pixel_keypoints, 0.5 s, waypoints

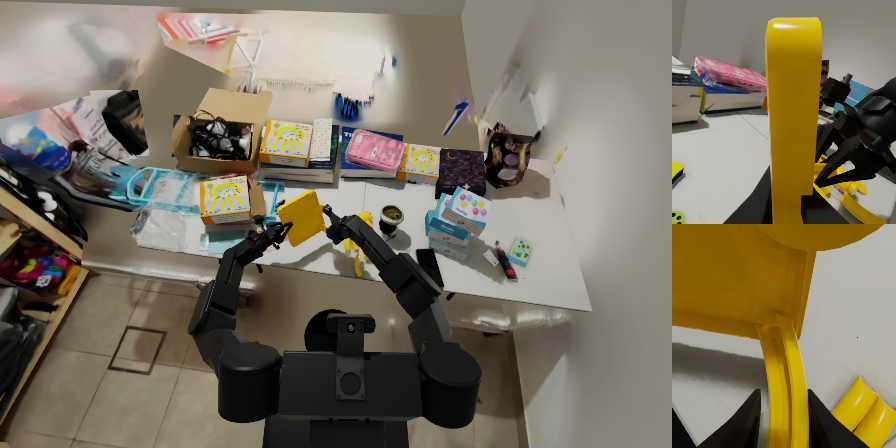R -17 37 1337, -42 18 89, 70 -56 44, 28. L -171 0 1267, 79 -54 27, 56 46 -69, 11. Camera 1239, 3 -54 -84

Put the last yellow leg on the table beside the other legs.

R529523502514532510518528500 L420528497447499508444495501
